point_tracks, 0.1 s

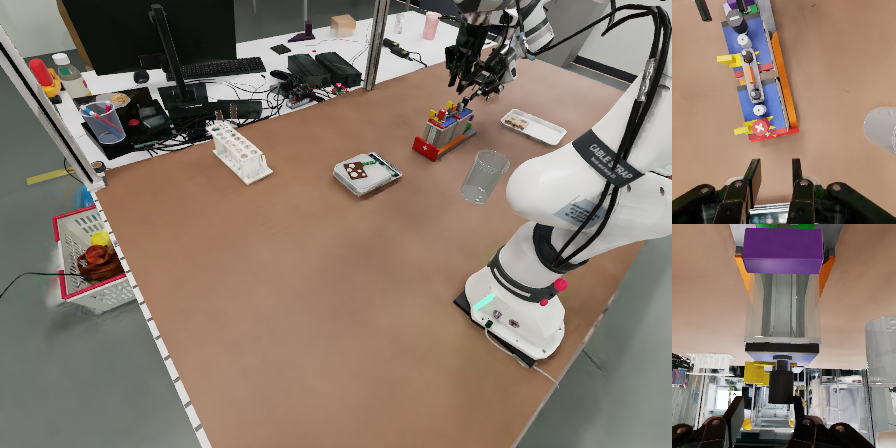R 472 -470 1128, -69 71 -14, 69 59 -42, 45. L 363 -420 944, 1 60 80, 53 67 -51, 30. Camera 672, 8 -66 -75
0: (487.8, 72.3, 1.145)
1: (459.3, 89.8, 1.142)
2: (474.8, 97.3, 1.115)
10: (469.6, 42.3, 0.848)
11: (462.4, 88.4, 0.931)
12: (450.3, 81.0, 0.957)

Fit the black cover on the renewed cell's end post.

0: (505.2, 56.1, 1.100)
1: (475.4, 77.8, 1.109)
2: (492.1, 85.0, 1.082)
10: (469.5, 42.3, 0.848)
11: (462.4, 88.4, 0.931)
12: (450.3, 81.0, 0.957)
